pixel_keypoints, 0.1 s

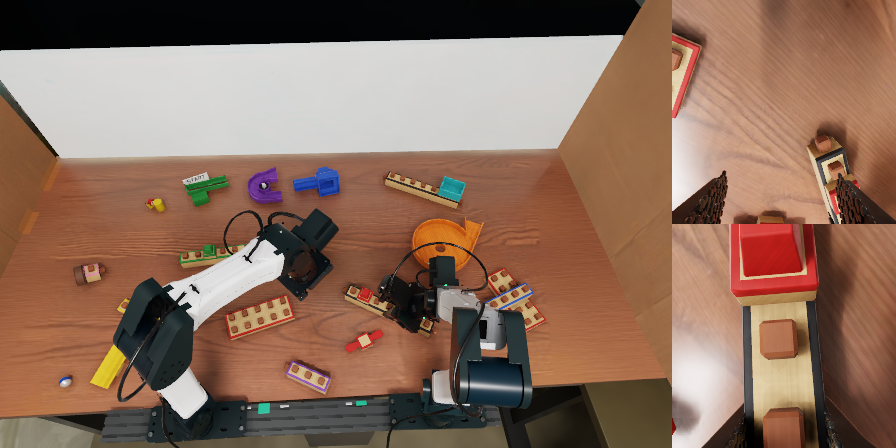R 132 209 995, -55 22 80, 43 -75 50, 32. L -55 127 926, 13 34 93, 69 -71 16, 55. Camera 964, 0 -56 -83

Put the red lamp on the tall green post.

R589624501553634509555623493 L476549521499564511482600504
